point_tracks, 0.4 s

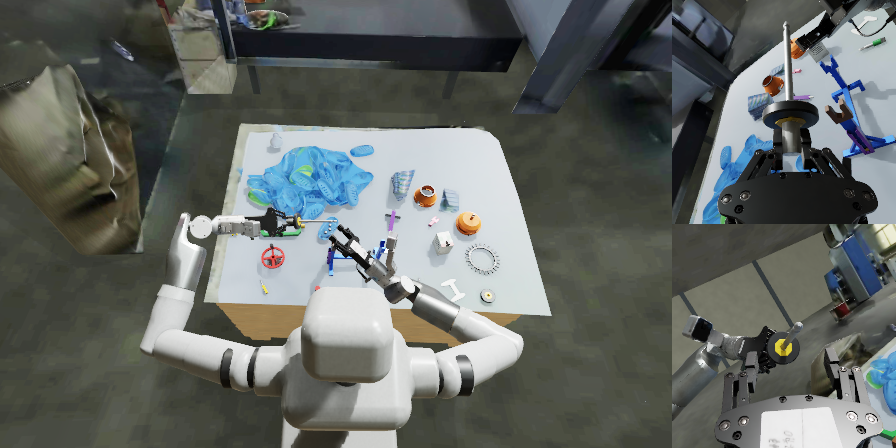R 7 32 1072, -73 -68 -6, 35 -45 82, 60. L -146 -9 1100, 95 -6 30, 2 99 13, 16. Camera 1243, 1 -51 -86
0: (366.9, 261.3, 1.079)
1: (333.6, 240.9, 1.039)
2: (342.7, 228.4, 1.104)
10: (249.4, 223.6, 1.064)
11: (289.2, 226.8, 1.102)
12: (288.8, 215.4, 1.098)

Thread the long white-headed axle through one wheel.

0: (368.2, 261.1, 1.074)
1: (332.9, 243.7, 1.034)
2: (343.3, 228.1, 1.092)
10: (237.8, 226.7, 1.086)
11: (276.8, 228.4, 1.128)
12: (276.6, 222.1, 1.128)
